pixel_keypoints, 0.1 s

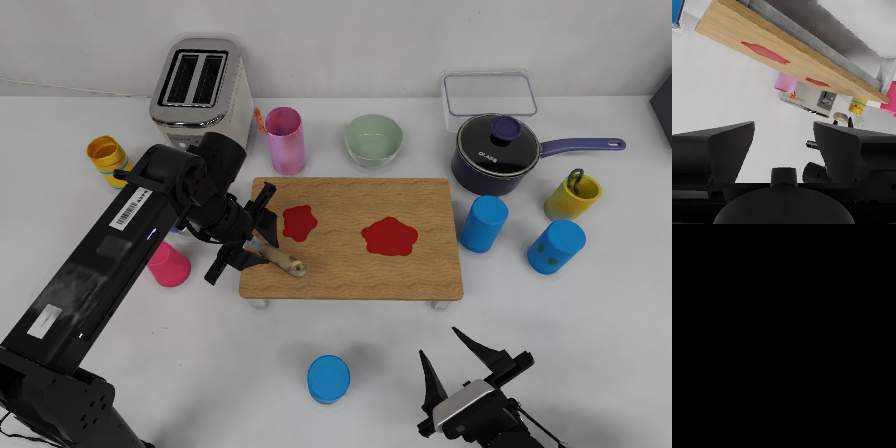R 148 171 585, -39 -62 68, -80 60 8, 53. L -108 46 683, 41 44 80, -51 84 -20, 24. Camera 789, -1 -47 -88

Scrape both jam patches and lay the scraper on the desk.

R651812481613668485574712483 L407507484452563482459548473
